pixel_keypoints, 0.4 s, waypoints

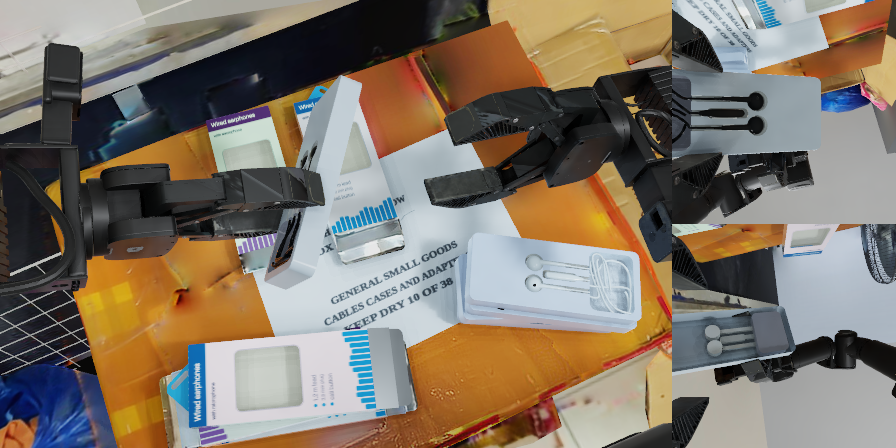R 81 -52 527, -97 20 -16, 5 -46 -89, 92. L -28 -17 518, 90 -8 42, 39 -25 -88, 72. Camera 698, 0 -35 -94

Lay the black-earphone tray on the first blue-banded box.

R788460508648543538655396589 L378451552504431660468455564
